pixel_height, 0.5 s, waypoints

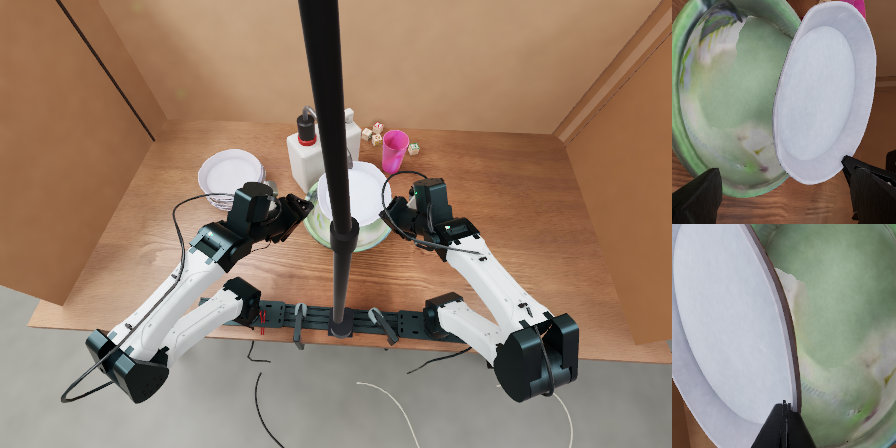R 132 698 425, -50 66 56, 63 72 -28, 3. L -76 655 402, 57 56 60, 57 -79 20, 64. Camera 878, 1 87 49, 100 -1 0

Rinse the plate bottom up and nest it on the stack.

R379211198510496501497 L315211201501499498501
